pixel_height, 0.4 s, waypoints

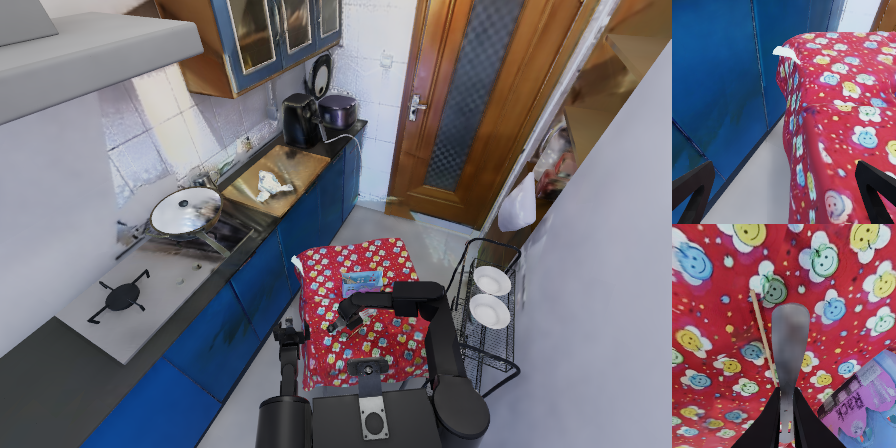R 52 1148 547, 10 97 21, -53 -12 84, 9. L -199 1156 541, -8 39 92, 100 0 9, 99. Camera 1253, -1 71 70, 100 1 0

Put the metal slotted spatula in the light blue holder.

R352301163499530540491 L293323100500500500500
